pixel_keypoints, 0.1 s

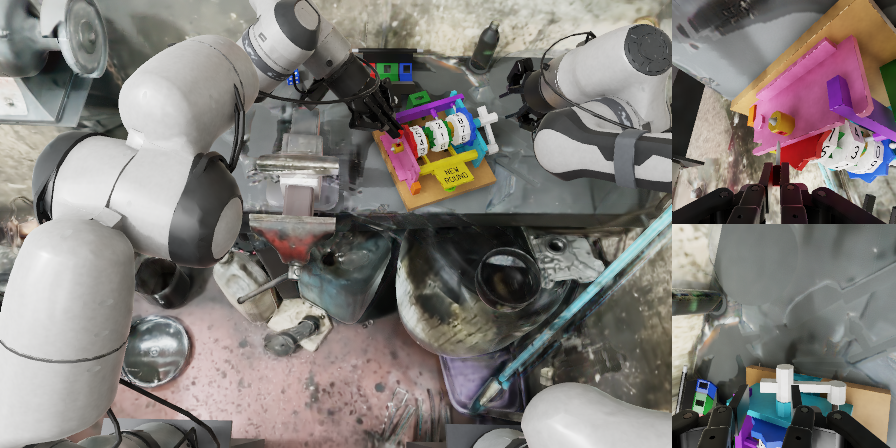R 347 -237 943, -14 -4 99, 30 95 9, 38. L 116 -187 938, 68 61 40, 51 -79 35, 10. Camera 922, 1 -39 -92

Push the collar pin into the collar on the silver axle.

R707302500669304500676342500 L518298509560357506555368510
